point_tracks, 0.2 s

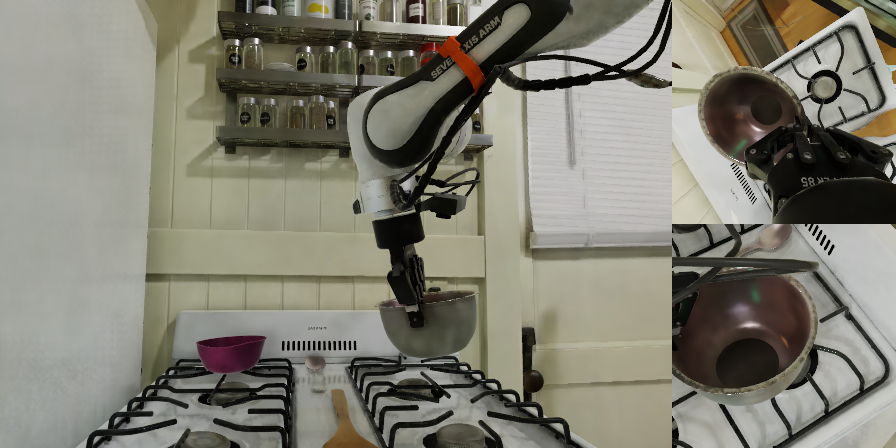R 125 143 668, 21 98 2, -38 10 -92, 10. Camera 209, 0 -100 9
0: (401.1, 241.1, 0.666)
1: (419.5, 314.6, 0.682)
2: (415.4, 320.5, 0.654)

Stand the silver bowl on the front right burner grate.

0: (410.7, 234.4, 0.612)
1: (429.2, 315.7, 0.623)
2: (426.4, 319.9, 0.604)
